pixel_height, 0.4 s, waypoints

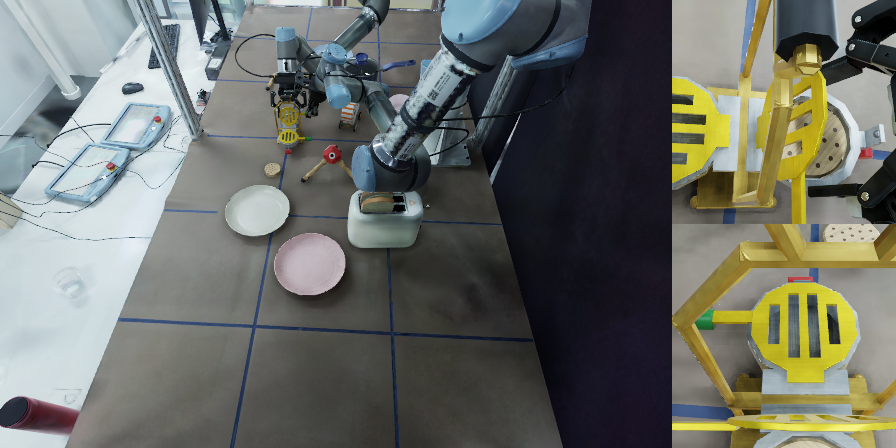R -184 940 1192, 0 86 -50, -100 0 -1, 81. L -102 902 1169, -34 91 22, -1 -24 97, 16. Camera 1008, 1 82 57, 100 -1 0

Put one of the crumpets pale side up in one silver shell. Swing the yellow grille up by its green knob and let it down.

R289108096500500500501 L309113106500500500484
